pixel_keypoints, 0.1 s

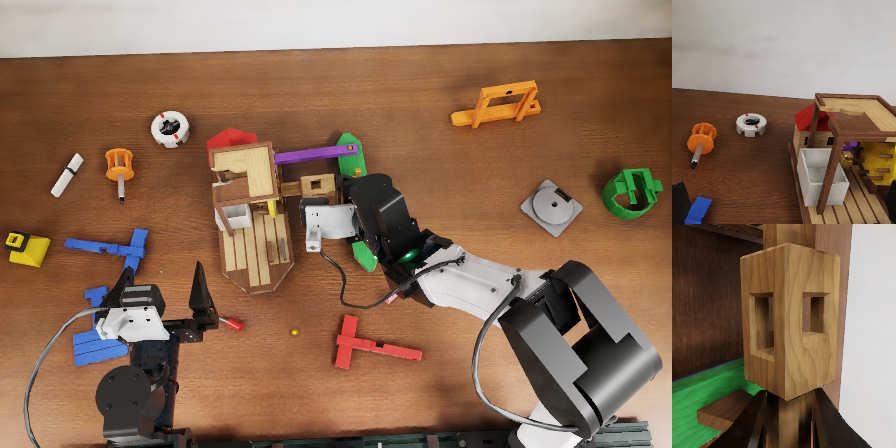R 14 -60 894, -34 -49 80, -7 -84 -54, 20. L -231 66 746, -4 -89 45, 100 -8 -6, 95. Camera 914, 0 -37 -93

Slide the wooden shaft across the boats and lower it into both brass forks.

R536496507507453501507437514 L320708500373569500285579500
